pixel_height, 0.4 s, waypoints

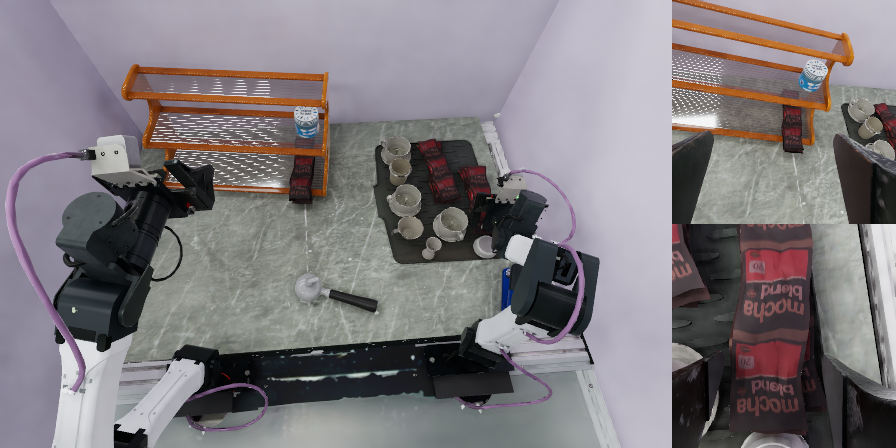R 415 904 499, 3 54 84, 100 1 -5, 73. L -253 514 359, 8 8 99, 97 -24 -6, 88. Camera 957, 0 89 45, 100 0 0

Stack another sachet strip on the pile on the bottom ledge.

R485213039500500499499 L183172443500500500500
